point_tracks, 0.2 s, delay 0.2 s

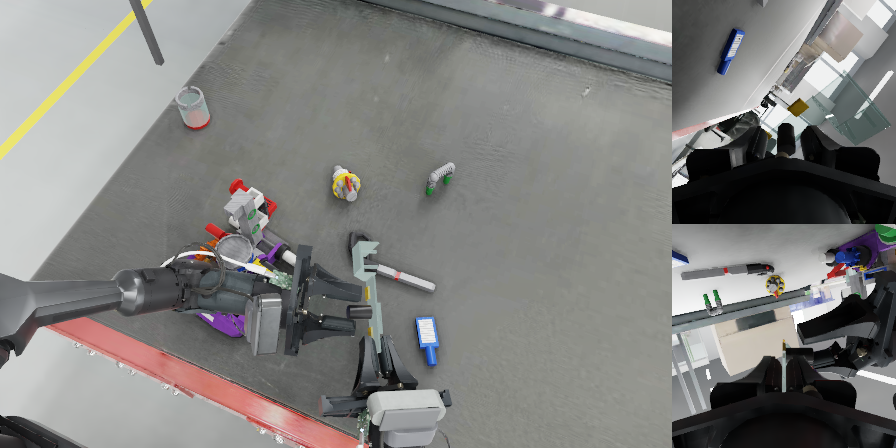R 53 161 622, -12 -79 60, -97 -4 -25, 3. L 18 117 648, 99 15 0, 14 -91 -39, 32. Camera 760, 0 -49 -87
0: (393.8, 446.3, 0.551)
1: (384.6, 347.4, 0.625)
2: (367.9, 347.7, 0.619)
10: (262.1, 296.8, 0.648)
11: (352.6, 293.9, 0.638)
12: (346.7, 326.1, 0.658)

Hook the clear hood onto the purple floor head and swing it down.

0: (393.9, 446.2, 0.551)
1: (383.6, 347.4, 0.625)
2: (369.1, 347.7, 0.620)
10: (264.5, 296.9, 0.647)
11: (355.2, 293.3, 0.636)
12: (349.3, 326.5, 0.656)
